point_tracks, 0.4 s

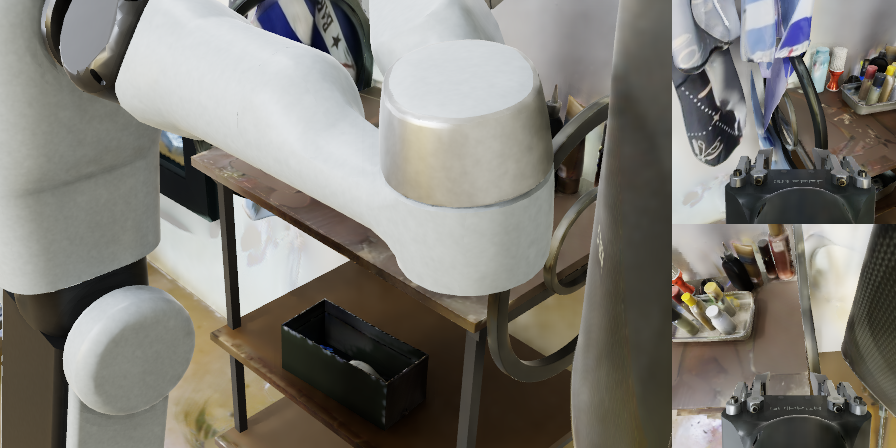R 165 -72 1075, 31 49 82, 63 53 -56, 49. L -324 -301 1495, 79 29 53, 37 46 -80, 49. Camera 1056, 0 -86 -52
0: (463.7, 93.5, 0.977)
1: (463.3, 143.4, 1.094)
2: (508.0, 174.3, 1.056)
10: (51.3, -3.9, 1.431)
11: (129.8, 35.4, 1.467)
12: (121.0, 22.0, 1.522)

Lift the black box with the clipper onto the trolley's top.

0: (462.8, 113.2, 0.963)
1: (459.0, 157.4, 1.082)
2: (499.0, 194.6, 1.046)
10: (56.4, 14.1, 1.427)
11: (136.0, 50.6, 1.466)
12: (125.4, 37.7, 1.520)
